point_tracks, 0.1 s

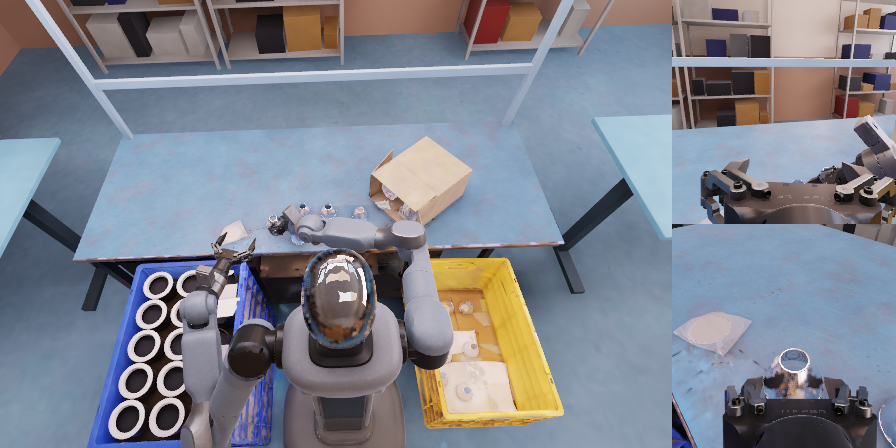R -258 -4 1487, -57 -7 82, 63 -67 39, 71. L -327 38 1218, 24 -69 69, 97 19 -14, 103. Camera 1298, -2 -53 -85
0: (288.0, 224.9, 1.389)
1: (267.2, 230.2, 1.469)
2: (282.3, 215.9, 1.504)
10: (225.9, 261.4, 1.135)
11: (258.3, 238.6, 1.209)
12: (225.0, 231.5, 1.226)

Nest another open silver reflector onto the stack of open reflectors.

0: (294.4, 226.7, 1.359)
1: (273.8, 230.2, 1.443)
2: (288.6, 217.3, 1.474)
